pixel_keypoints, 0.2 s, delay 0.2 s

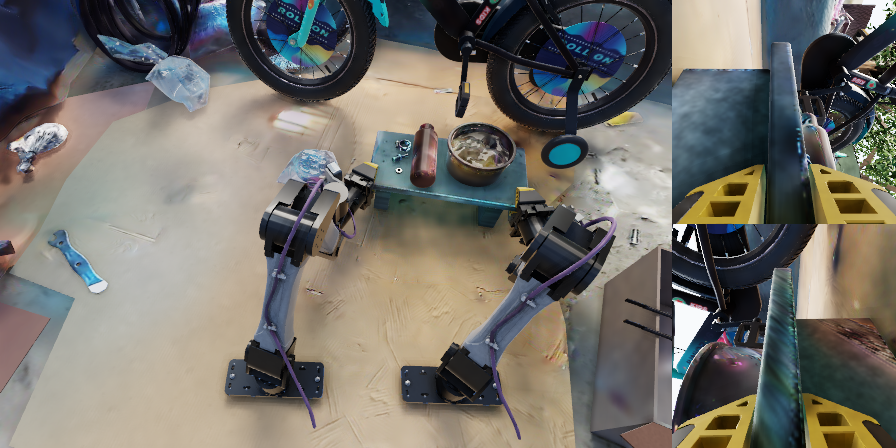R 435 -70 954, -8 -82 56, 0 56 83, 18. L 92 -131 997, 55 -71 43, -6 -55 -83, 20. Camera 890, -1 -52 -85

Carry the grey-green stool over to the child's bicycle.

R694533518678464520675471504 L509485518534432529534440512
